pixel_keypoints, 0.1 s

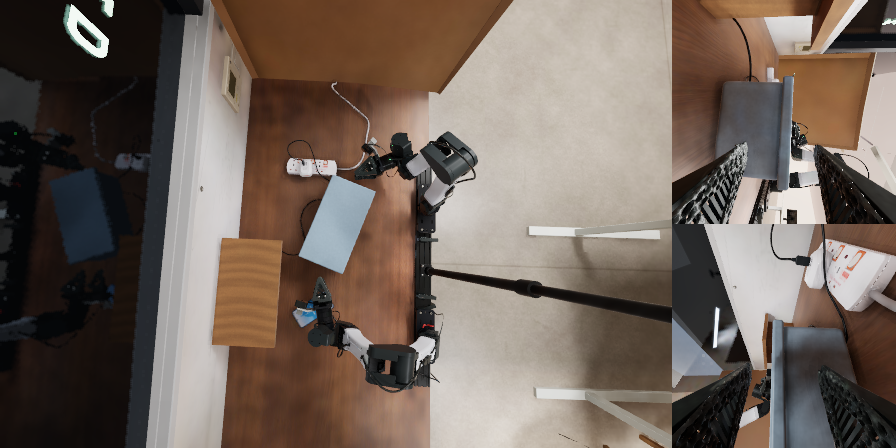R 83 -190 1027, -93 36 7, 7 0 100, 68. L -58 210 984, -15 -97 18, 2 -19 -98, 69. Camera 1122, 0 -11 -99

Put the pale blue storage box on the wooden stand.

R550404501522420504522426493 L487633504484583506485581496
